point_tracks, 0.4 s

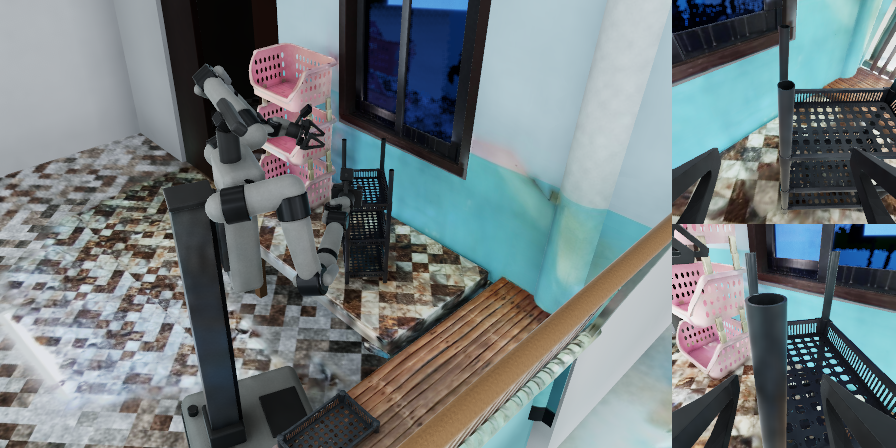R 48 -130 2042, 15 -50 85, 99 9 -12, 55. L -53 -316 2203, 94 27 21, 3 56 -83, 89. Camera 1482, 0 -83 -56
0: (345.1, 202.6, 1.940)
1: (339.1, 185.4, 2.047)
2: (360.5, 187.1, 2.038)
10: (290.9, 129.5, 2.178)
11: (321.8, 145.8, 2.158)
12: (321.6, 132.9, 2.248)

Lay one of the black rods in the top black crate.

0: (344.5, 203.5, 1.942)
1: (338.1, 187.0, 2.050)
2: (359.6, 188.5, 2.041)
10: (290.9, 129.5, 2.178)
11: (321.8, 145.9, 2.158)
12: (321.6, 132.9, 2.248)
